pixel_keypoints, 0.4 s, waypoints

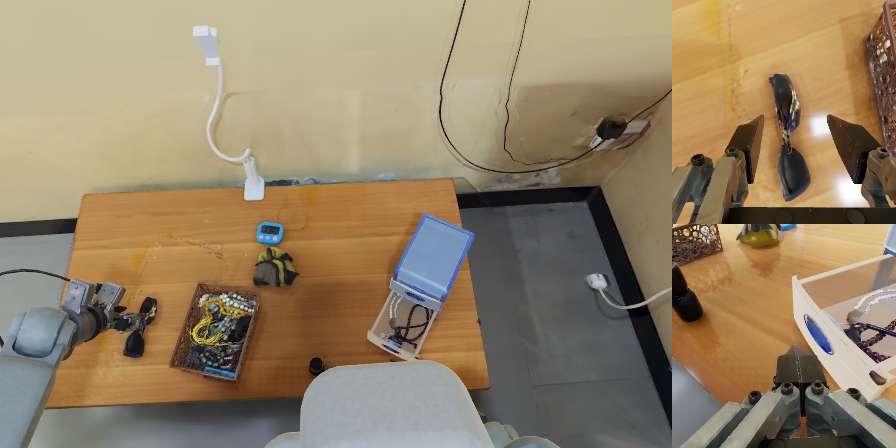R 131 319 1166, -56 -35 75, 77 -56 32, 0. L -468 204 1173, 14 4 99, 95 27 -15, 51. Camera 1216, -1 -50 -87

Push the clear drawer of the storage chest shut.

R598732514558692513565684513 L284638502330645495305619503
